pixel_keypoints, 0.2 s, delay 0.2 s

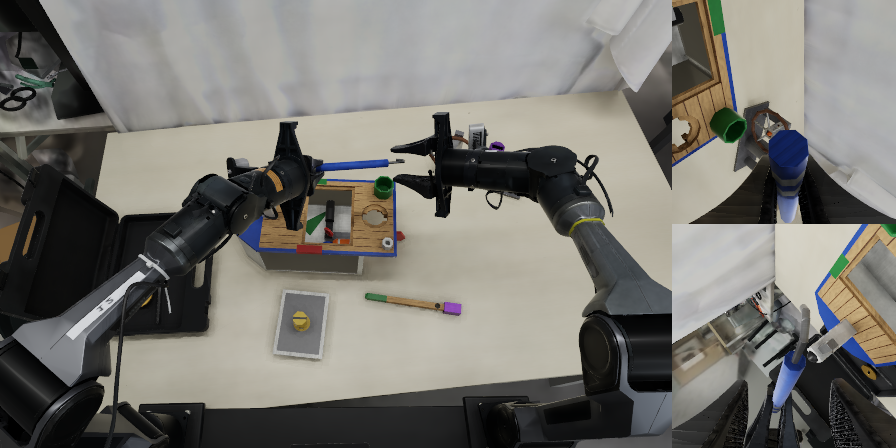R 109 -99 688, -83 -14 54, 12 90 41, 43. L -36 -92 689, 46 -30 83, -2 -94 -33, 13. Camera 866, -1 -44 -90

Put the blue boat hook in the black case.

R661448510583427510599455542 L450443457484417481478432476
